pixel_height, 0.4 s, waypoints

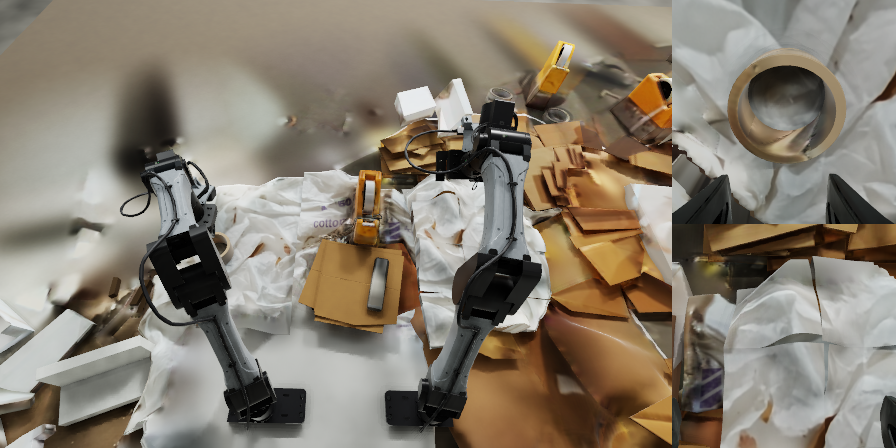R 314 637 577, 2 85 52, 100 -1 -2, 98. L -328 782 485, -1 100 5, 100 1 -3, 47. Camera 916, 2 83 55, 100 -2 0

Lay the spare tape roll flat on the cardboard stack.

R459172279500500500500 L194229136502500498499
